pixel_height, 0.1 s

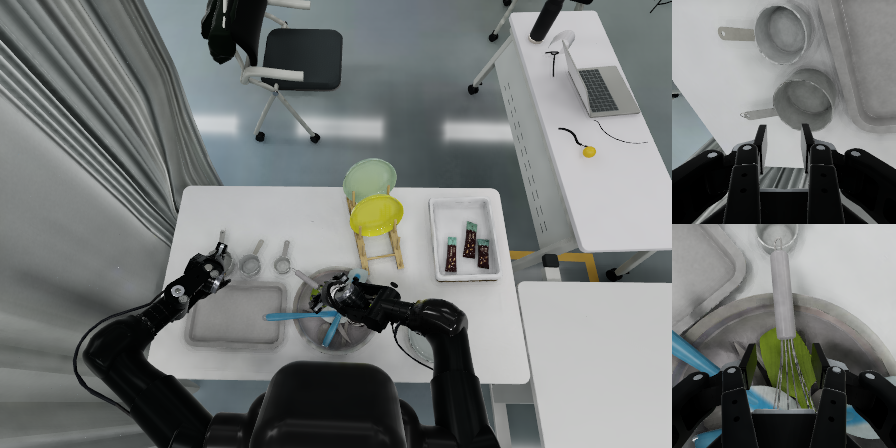R -54 1177 312, -34 89 31, 67 0 74, 55. L -354 1102 380, -12 88 45, -40 38 -84, 30. Camera 1268, -1 91 41, 100 1 0

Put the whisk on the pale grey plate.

R319290083501500501460 L219262166500500500499
